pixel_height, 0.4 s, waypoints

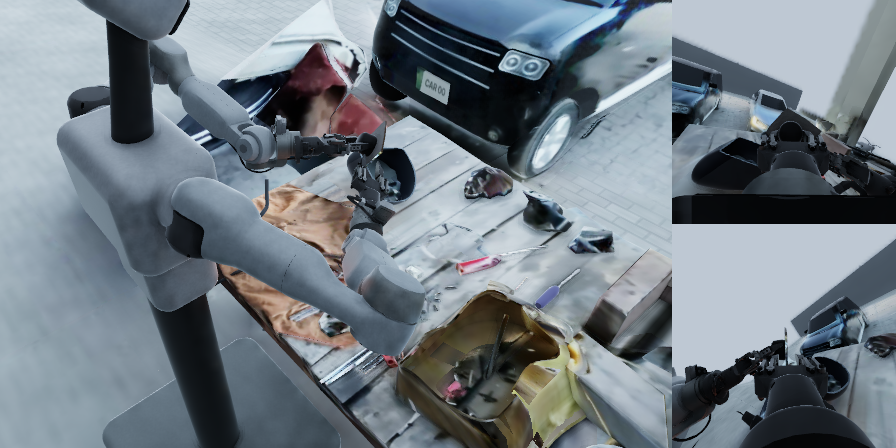R 86 795 1137, 7 -10 99, 86 51 -1, 41. L 77 774 1187, 98 5 17, 18 -32 -93, 58. Camera 1029, 0 66 75, 100 0 0

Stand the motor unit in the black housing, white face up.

R371159236501500500499 L367143255500500500482
